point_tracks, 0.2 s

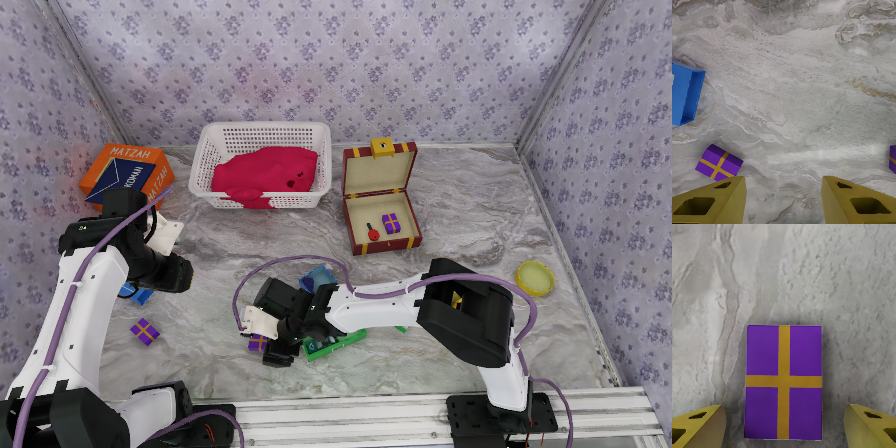R -135 248 833, -51 47 72, 6 -82 57, 57. L -313 106 751, 1 34 94, 99 10 -5, 36. Camera 848, 2 -57 -82
0: (297.1, 325.1, 0.747)
1: (269.2, 359.6, 0.811)
2: (274.9, 323.6, 0.855)
10: (141.7, 264.0, 0.638)
11: (185.8, 281.2, 0.749)
12: (157.4, 277.9, 0.752)

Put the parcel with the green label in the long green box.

0: (297.1, 325.1, 0.747)
1: (269.3, 358.9, 0.812)
2: (274.9, 324.1, 0.855)
10: (141.7, 264.0, 0.638)
11: (185.6, 281.1, 0.749)
12: (157.7, 277.9, 0.752)
